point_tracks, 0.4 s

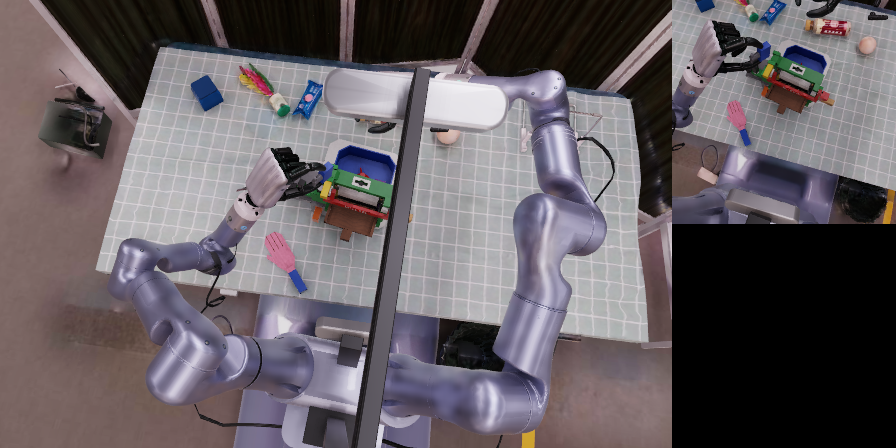R 53 -182 855, -73 68 1, -63 -69 36, 28, tips -28 94 111, -47 117 137, -41 79 80, -55 82 68, -71 77 58. L -27 -92 877, 99 0 15, 13 -45 -88, 34, tips 10 99 124, 30 123 149, 33 77 94, 46 80 80, 63 78 73. Camera 1177, 0 -28 -96
0: (413.3, 79.8, 0.854)
1: (373.6, 132.6, 0.846)
2: (356.4, 116.6, 0.864)
3: (-0.028, 0.094, 0.111)
4: (-0.047, 0.117, 0.137)
5: (-0.041, 0.079, 0.080)
6: (-0.055, 0.082, 0.068)
7: (-0.071, 0.077, 0.058)
10: (256.5, 173.9, 0.859)
11: (323.1, 166.9, 0.853)
12: (320.0, 182.8, 0.901)
13: (0.010, 0.099, 0.124)
14: (0.030, 0.123, 0.149)
15: (0.033, 0.077, 0.094)
16: (0.046, 0.080, 0.080)
17: (0.063, 0.078, 0.073)

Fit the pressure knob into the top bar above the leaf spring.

0: (413.2, 79.8, 0.854)
1: (374.8, 133.9, 0.845)
2: (355.2, 115.6, 0.865)
4: (-0.047, 0.117, 0.136)
10: (268.5, 153.9, 0.861)
11: (333.7, 151.6, 0.845)
12: (333.6, 162.1, 0.876)
13: (0.011, 0.098, 0.125)
